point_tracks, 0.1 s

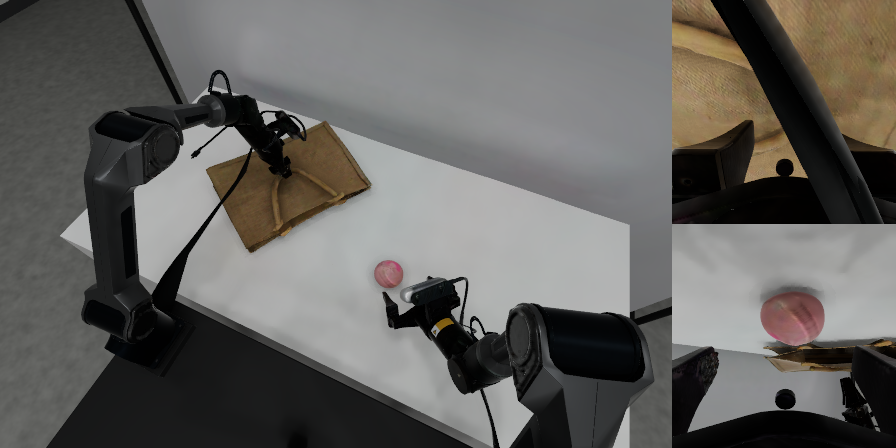R 159 144 725, -27 -39 88, -94 29 -16, 99. L -141 -152 881, 26 36 89, -51 -73 45, 47. Camera 779, 0 -51 -86
0: (439.1, 326.7, 0.619)
1: (433.9, 281.6, 0.735)
2: (383.9, 299.1, 0.715)
10: (261.8, 139.5, 0.774)
11: (277.2, 158.2, 0.896)
12: (288.4, 174.8, 0.866)

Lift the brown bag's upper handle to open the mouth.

0: (437.3, 328.0, 0.622)
1: (430.7, 282.9, 0.738)
2: (381.4, 300.6, 0.716)
10: (263.4, 138.3, 0.780)
11: (279.1, 156.6, 0.902)
12: (290.2, 172.8, 0.873)
